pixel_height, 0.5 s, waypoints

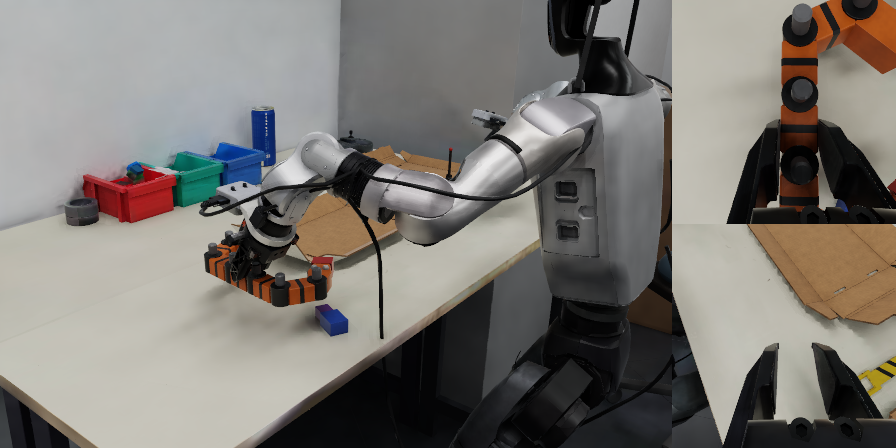R 264 378 1265, -68 68 -30, -38 2 92, 29. L -123 402 879, -39 82 41, 71 -2 70, 28. Camera 478, 0 35 94, 100 0 0

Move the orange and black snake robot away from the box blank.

R475176100500500500501 L211301046498473501472
